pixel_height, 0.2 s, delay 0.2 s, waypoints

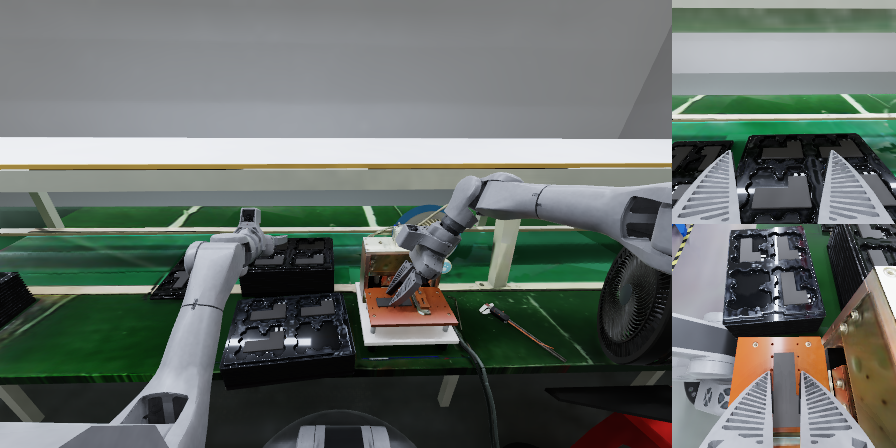R 164 518 572, -47 88 -1, -3 0 100, 36. L -222 446 759, -3 42 91, 100 1 3, 119. Base. Camera 657, 1 46 89, 100 -1 0

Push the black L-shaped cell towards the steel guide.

R394297143499500492493 L266238211 B500500500
